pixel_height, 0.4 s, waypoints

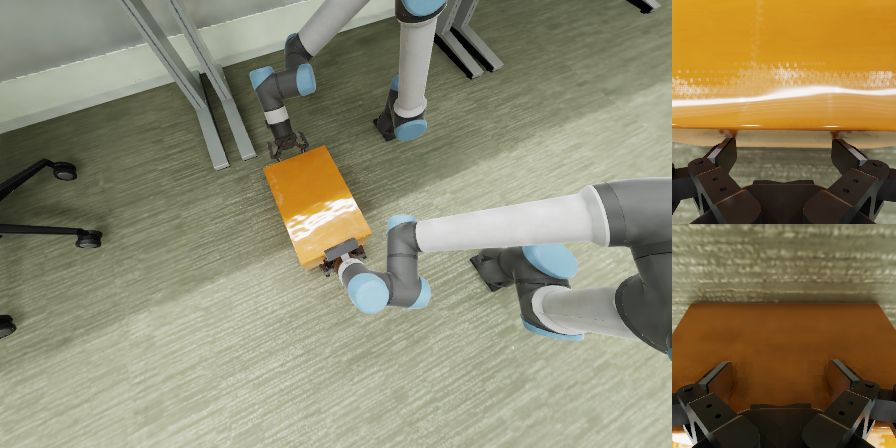R -170 684 504, 21 85 -48, 91 1 42, 85. L 9 689 128, -21 87 45, 90 0 43, 85. Camera 797, 0 94 33, 100 0 0

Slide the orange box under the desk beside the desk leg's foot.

R293155111500500499499 L336243109501501501499
